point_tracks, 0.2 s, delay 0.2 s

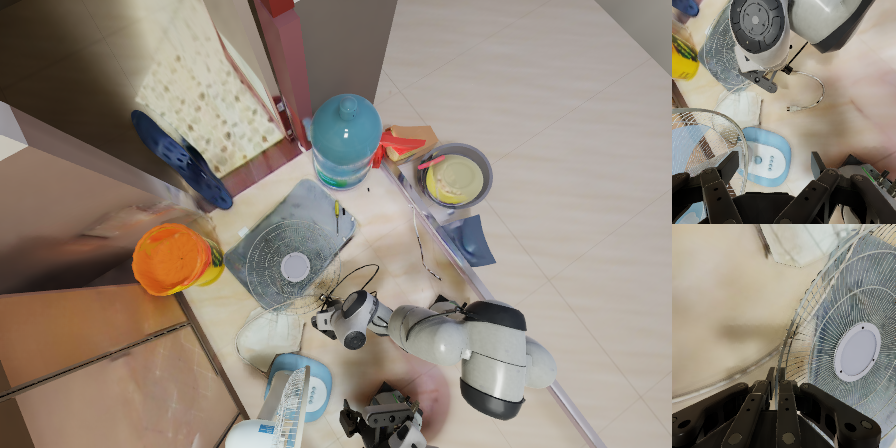R -36 323 1085, -28 -10 95, -74 -62 -28, 9. L 69 522 726, -27 -2 96, 96 11 27, 87. Camera 1191, 0 -17 -99
0: (335.4, 308.8, 0.970)
1: (330.3, 298.8, 1.089)
2: (325.4, 295.3, 1.081)
10: (376.9, 435.0, 0.610)
11: (376.0, 399.2, 0.740)
12: (342.1, 402.2, 0.711)

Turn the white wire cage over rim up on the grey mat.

0: (336.2, 308.6, 0.969)
1: (333.8, 300.6, 1.092)
2: (323.2, 293.0, 1.075)
10: (377.0, 434.9, 0.610)
11: (376.0, 399.2, 0.740)
12: (342.1, 402.3, 0.711)
